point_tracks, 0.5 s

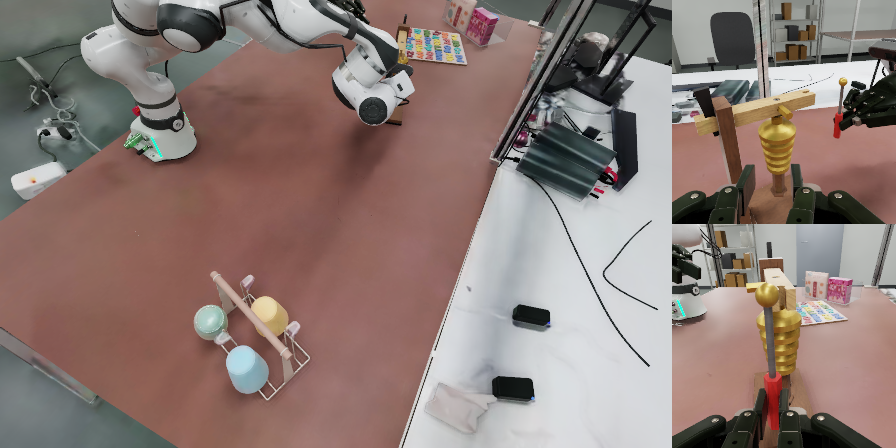R 170 -442 1164, 24 -51 82, 95 28 -11, 14. L 91 -682 1236, 69 72 -5, -64 59 -49, 36. Camera 859, 7 -59 -80
0: (383.9, 94.8, 1.066)
1: (383.8, 85.4, 1.166)
2: (394.1, 87.9, 1.163)
10: (338.3, 0.3, 1.241)
11: (357.6, 27.1, 1.222)
12: (367.5, 21.9, 1.249)

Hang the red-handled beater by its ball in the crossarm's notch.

0: (388.4, 89.5, 1.081)
1: (391.4, 79.9, 1.178)
2: (397.4, 81.4, 1.176)
10: (338.2, 0.2, 1.241)
11: (357.6, 27.0, 1.222)
12: (367.5, 21.9, 1.249)
